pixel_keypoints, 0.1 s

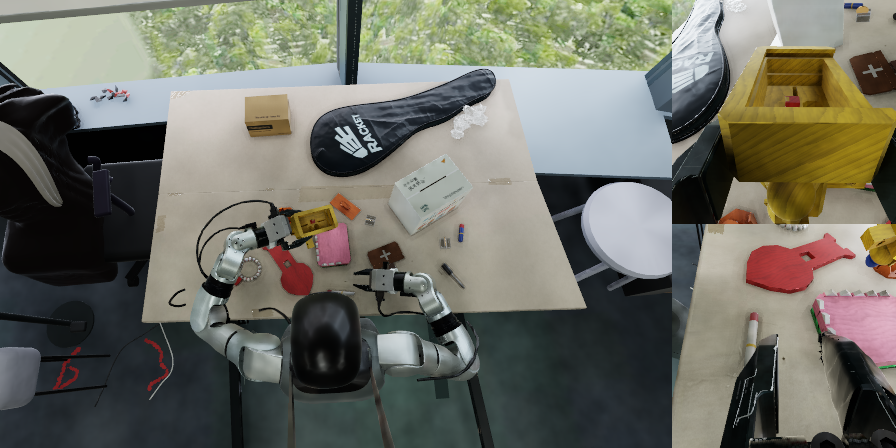R 57 146 966, -90 2 44, 5 -99 15, 24. L -81 3 931, 86 -25 45, 32 94 -9, 62. Camera 1039, 0 -33 -94

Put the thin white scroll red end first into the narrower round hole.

R571595518526607511527578517 L423521500470514502466490498
